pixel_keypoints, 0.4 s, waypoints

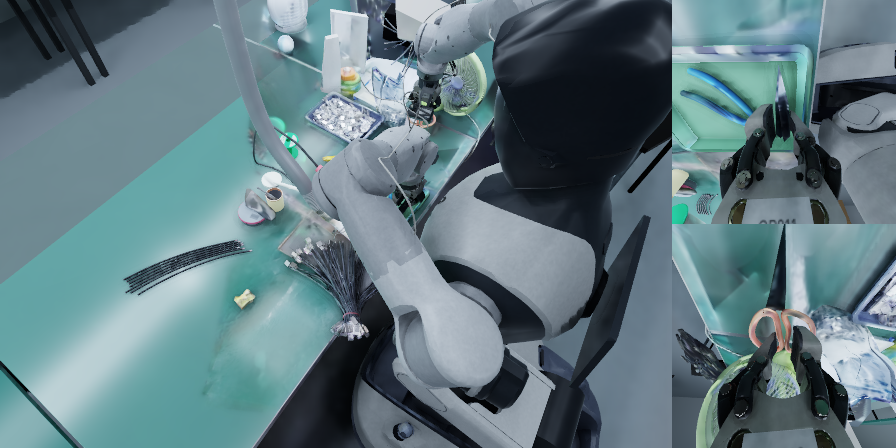R 261 -331 1275, 0 57 82, -91 -34 24, 18. L 197 -62 1153, 13 41 90, 80 49 -34, 19. Camera 950, -1 -56 -83

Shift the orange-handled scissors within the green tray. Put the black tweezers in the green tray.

R592289500588340502582337498 L571438510573473512567467507
